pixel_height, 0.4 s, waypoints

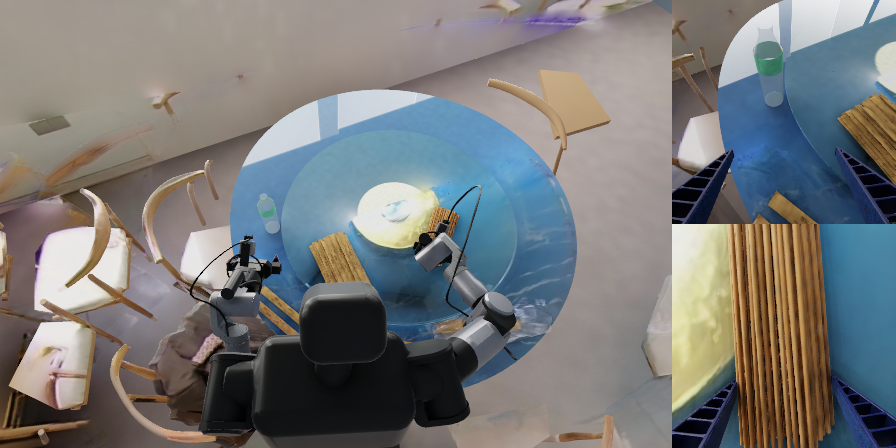R 354 1333 649, 22 85 48, 91 0 -42, 89. L -265 1157 556, 7 56 83, 100 0 -8, 103. Camera 1348, -1 86 50, 100 1 0

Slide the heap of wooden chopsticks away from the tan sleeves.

R436247015506496497495
